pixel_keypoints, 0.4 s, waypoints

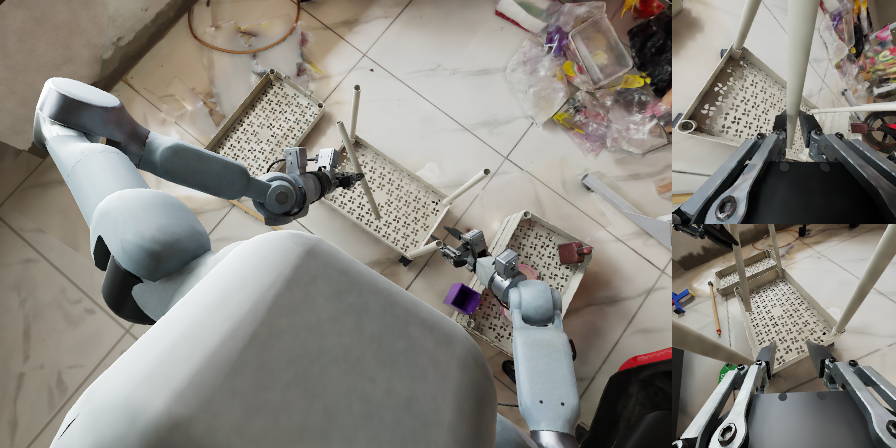R 278 24 1023, -47 -48 74, 84 -49 22, 45. L 60 -125 993, 62 -23 75, 78 6 -63, 17. Camera 1181, 0 -16 -99

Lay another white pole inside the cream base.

R633611436593563437619547431 L517431534545428541539432530
